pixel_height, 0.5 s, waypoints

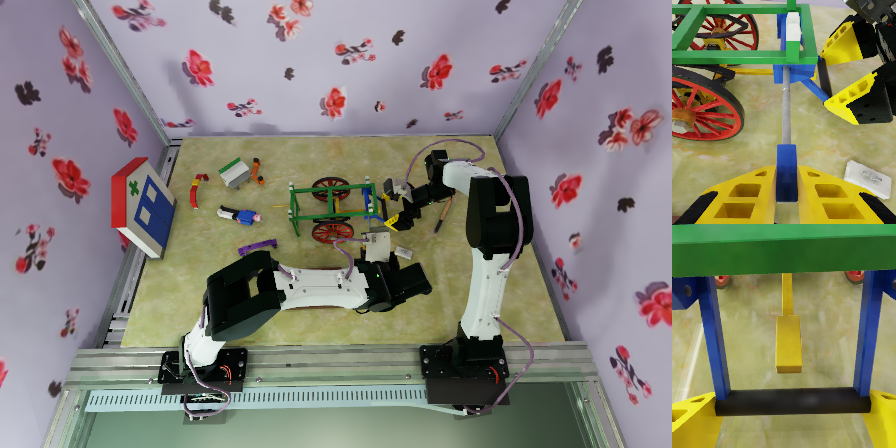R 146 799 510, -79 61 -3, -4 0 100, 79. L 91 739 360, -2 49 87, 100 -6 5, 11. Camera 847, 0 86 50, 100 0 0

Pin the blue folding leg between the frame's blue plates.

R387210049500500500459 L372235107500500499489
